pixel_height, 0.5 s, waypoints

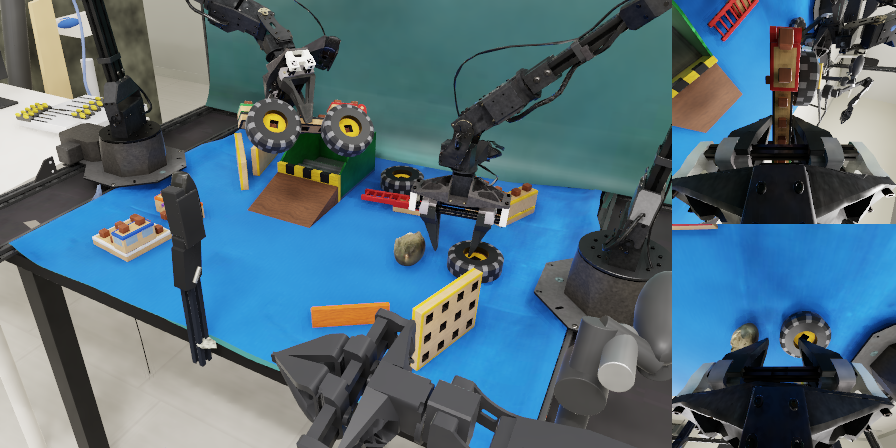R 190 508 791, -1 100 1, 94 2 -34, 46. L -54 356 947, 39 65 -66, 33 -76 -55, 31. Camera 546, 0 51 86, 100 0 0

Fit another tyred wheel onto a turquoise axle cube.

R455248034499499499501 L305122190500500500469
